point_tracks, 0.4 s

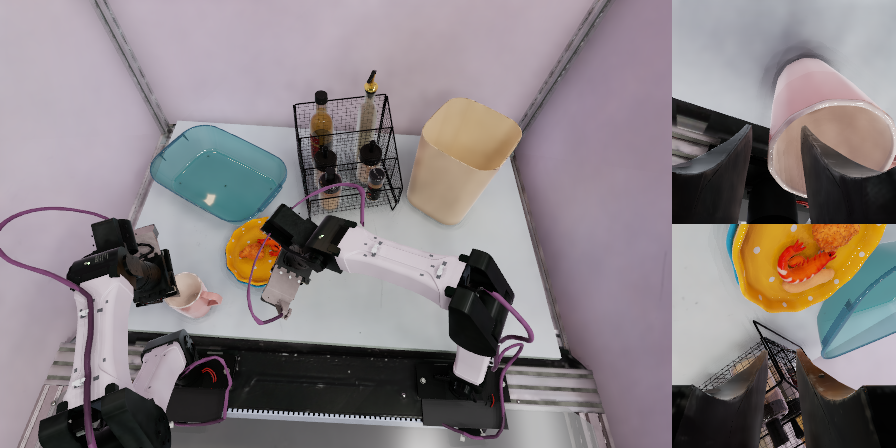R -96 52 806, -39 20 90, -84 -47 -26, 19. L -376 155 789, -8 19 98, 95 -29 13, 34. Camera 864, 2 -51 -86
0: (311.5, 238.1, 0.698)
1: (301.5, 250.6, 0.811)
2: (286.5, 242.9, 0.800)
10: (143.1, 293.7, 0.671)
11: (179.7, 289.7, 0.792)
12: (155.1, 297.4, 0.785)

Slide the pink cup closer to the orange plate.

0: (311.4, 238.0, 0.698)
1: (301.6, 250.7, 0.811)
2: (286.4, 242.8, 0.800)
10: (140.6, 293.6, 0.670)
11: (176.9, 290.2, 0.791)
12: (154.2, 297.2, 0.784)
